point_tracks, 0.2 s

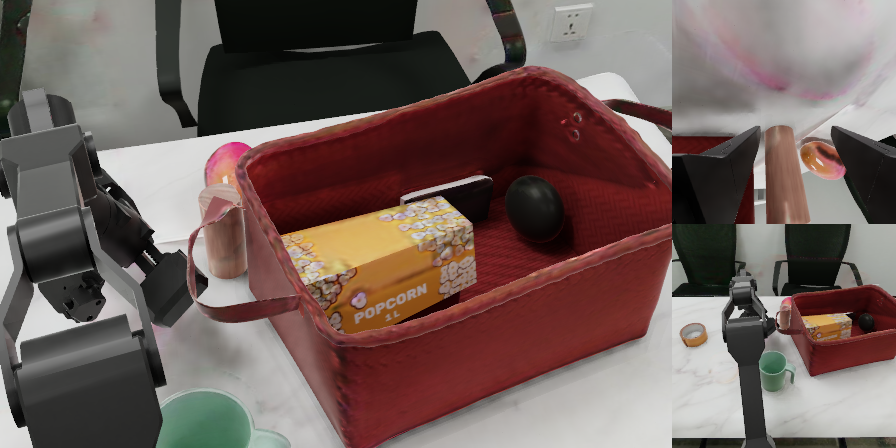R -176 38 920, 32 31 90, -66 -60 44, 64. Camera 720, 0 -71 -71
0: (98.9, 225.8, 0.812)
1: (188.7, 287.5, 0.901)
2: (141.1, 236.5, 0.939)

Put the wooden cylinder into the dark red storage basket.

0: (101.8, 224.7, 0.815)
1: (189.5, 285.5, 0.904)
2: (145.5, 238.1, 0.940)
